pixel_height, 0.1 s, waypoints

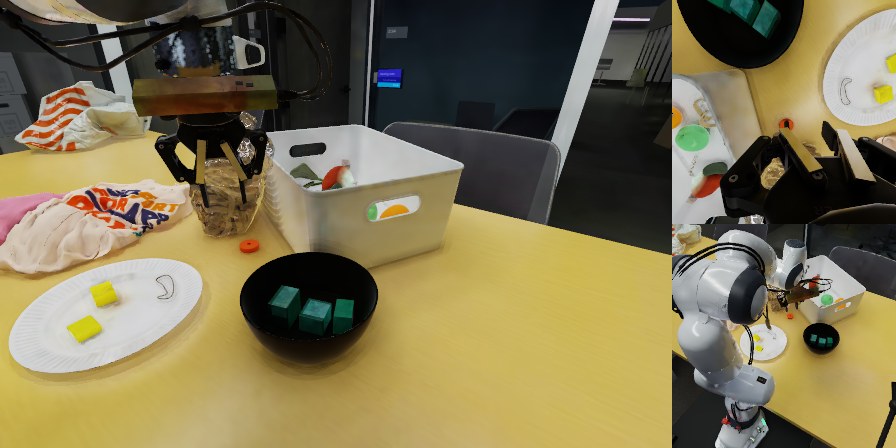R -161 193 448, -1 99 11, -96 2 -28, 49. Camera 332, 0 47 88, 100 -1 0

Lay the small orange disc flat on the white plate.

R233202115515521503504
